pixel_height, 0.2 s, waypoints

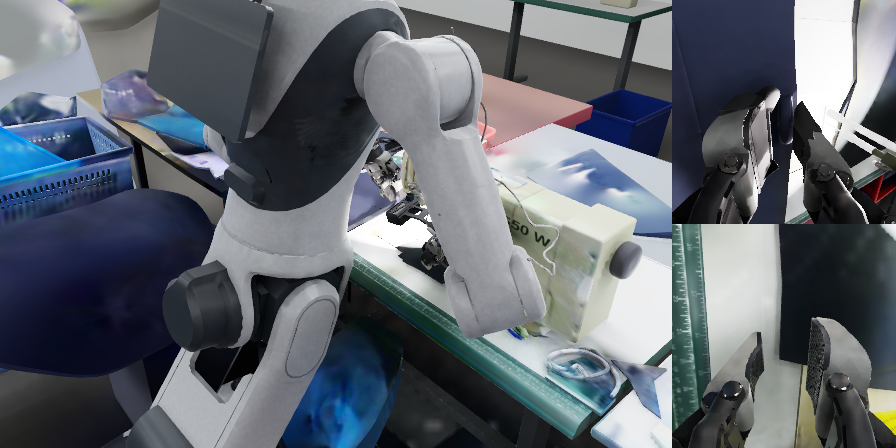R 203 740 1075, -13 86 49, 72 -26 65, 28. L 160 735 1364, 56 80 -20, 57 -55 -61, 8. Camera 796, 0 52 86, 100 0 0

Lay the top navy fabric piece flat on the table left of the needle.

R432261056 L404201051495511496492
